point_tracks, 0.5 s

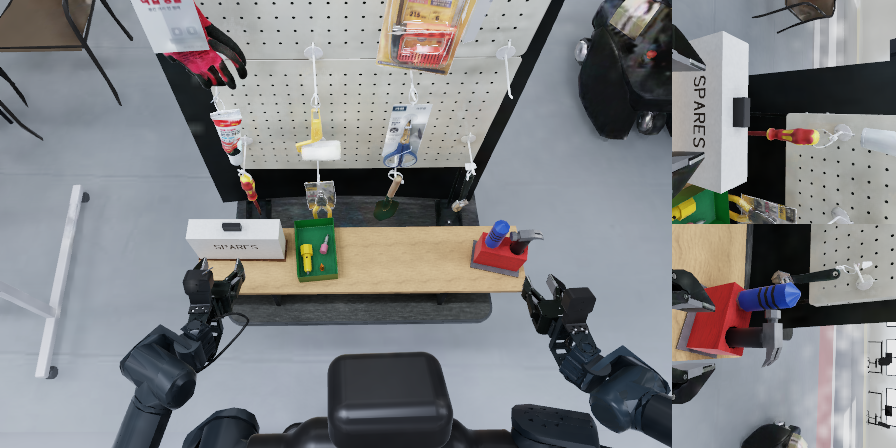R 452 131 1056, -3 -63 78, 100 -6 -1, 46. L -255 91 1062, 2 -64 77, 100 0 -3, 68. Camera 1322, -2 -44 -90
0: (560.6, 325.4, 0.962)
1: (524.1, 283.6, 1.056)
2: (553.8, 281.8, 1.055)
10: (210.4, 305.7, 0.970)
11: (241.9, 264.4, 1.061)
12: (202.9, 264.3, 1.064)

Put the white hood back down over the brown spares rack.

0: (560.6, 325.4, 0.962)
1: (524.2, 283.6, 1.056)
2: (553.7, 281.8, 1.055)
10: (210.5, 306.2, 0.971)
11: (242.1, 265.1, 1.063)
12: (203.1, 265.0, 1.065)
